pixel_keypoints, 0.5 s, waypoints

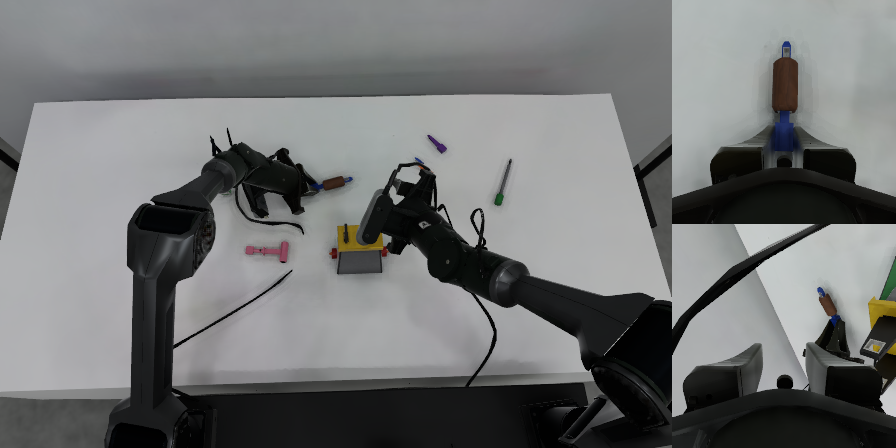R 96 -52 824, -30 -48 82, -34 86 39, 35. L -56 -79 1044, 56 13 82, 26 91 -32, 15. Camera 954, -2 -38 -93

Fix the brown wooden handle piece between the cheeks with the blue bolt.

R589497495566420492552467496 L445408430486433436486419429
